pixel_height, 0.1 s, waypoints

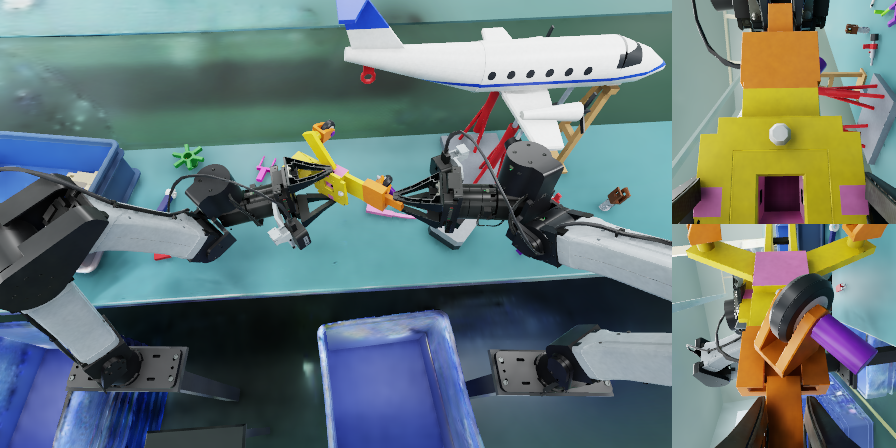R 106 487 323, -98 12 12, 12 99 -8, 20. L -19 505 363, 97 -10 21, 12 99 -7, 76. Camera 714, -1 87 49, 100 1 0

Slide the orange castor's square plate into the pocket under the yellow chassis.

R403200226501501500508 L328188210500501500489
